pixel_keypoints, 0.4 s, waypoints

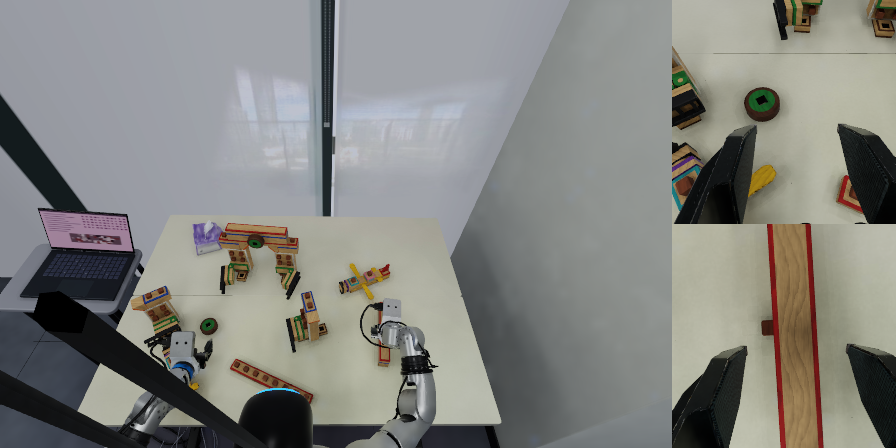R 148 317 963, 4 24 97, 99 11 -7, 58. L -360 313 859, -3 -28 96, 100 0 4, 49. Camera 1000, 2 -68 -73

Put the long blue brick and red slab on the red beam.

R550670559531662552559666553 L346725500378676500352676500
